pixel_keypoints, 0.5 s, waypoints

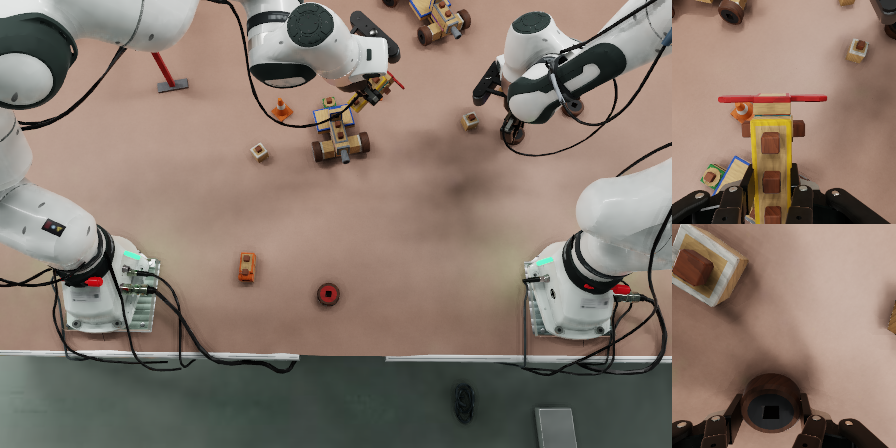R 453 -229 1244, 21 44 87, 56 -79 26, 51. L 64 -289 1078, 30 5 95, 65 72 -24, 31. Camera 1123, 0 -31 -95

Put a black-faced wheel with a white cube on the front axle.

R688301459678358467684344458 L514276500532308503526300497
